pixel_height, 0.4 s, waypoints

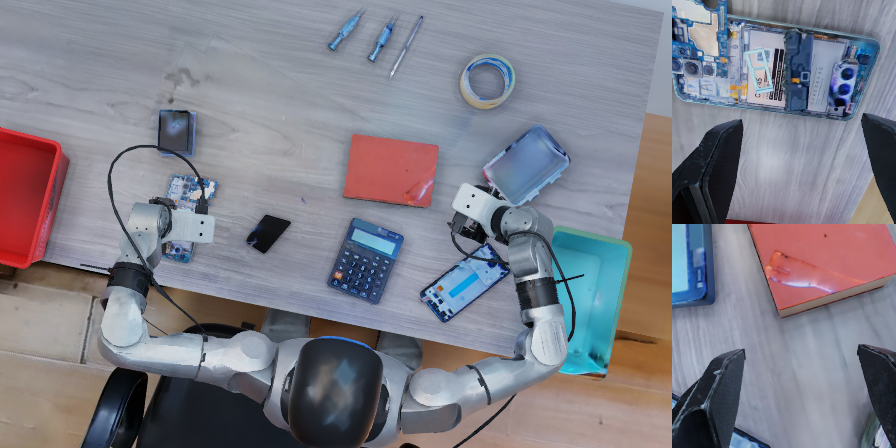R 217 1395 101, -53 81 25, 44 1 90, 59. L -294 1416 68, -1 100 0, -9 0 -100, 59. Camera 1498, 0 100 5, 100 0 0

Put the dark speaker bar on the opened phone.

done
